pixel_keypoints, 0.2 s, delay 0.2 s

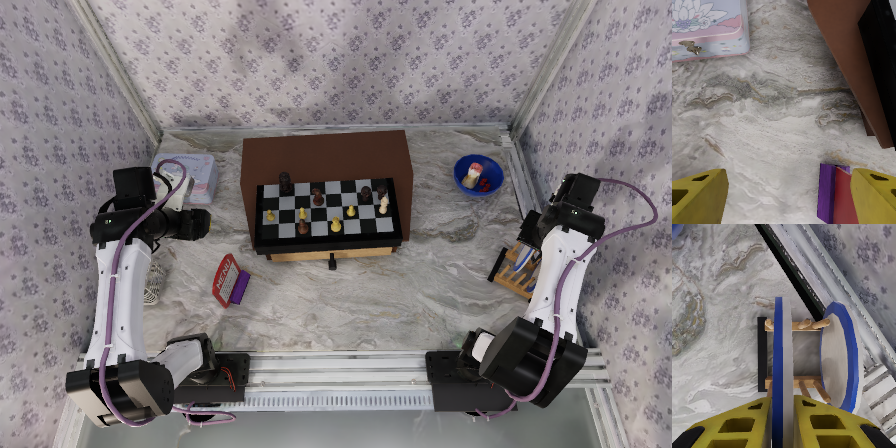R 444 35 872, 25 14 96, 83 47 -29, 8. L -323 -10 865, 9 -8 99, 99 12 -9, 59. Camera 974, -1 -50 -86

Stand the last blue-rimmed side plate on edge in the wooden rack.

R712515514695517511703523514 L324499500372496500335490500
